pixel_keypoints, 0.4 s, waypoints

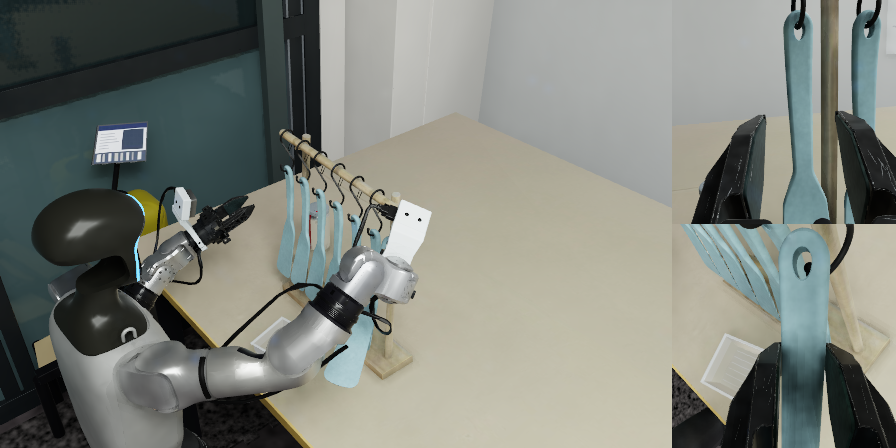R 72 68 1049, -2 -6 100, 92 39 4, 20. L -177 -39 1309, 82 -57 10, 44 50 -74, 33. Camera 957, 0 -82 -57

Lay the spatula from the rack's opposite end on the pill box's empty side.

R551578499537556499548564498 L361522498417478499408461496
